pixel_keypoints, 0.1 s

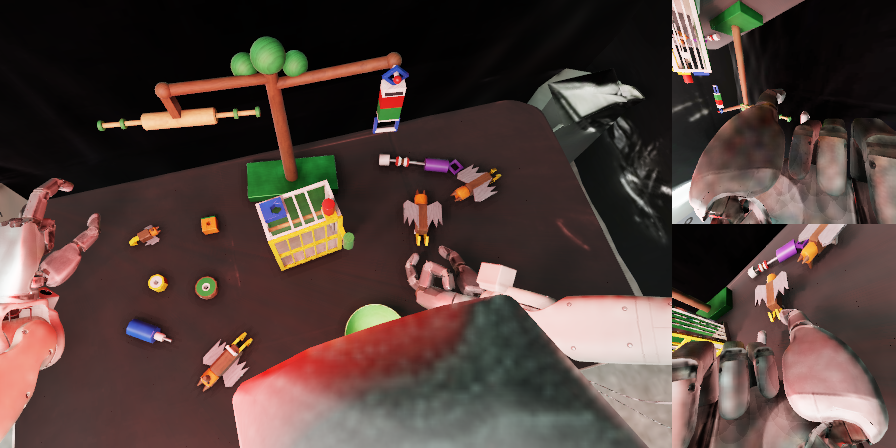R 177 55 781, -12 -78 62, 96 -26 -14, 38, tips -45 -74 199, -42 -119 199, -23 -78 100, -3 -80 92, 15 -86 82. L -395 -28 639, 32 -59 74, -49 -77 -40, 46, tips -47 75 197, -47 131 198, -19 78 98, 0 79 93, 19 85 82. Camera 806, 0 -36 -93

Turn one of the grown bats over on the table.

R601626492576547505603546512i500500500 L176548500231450501261496498i500500500
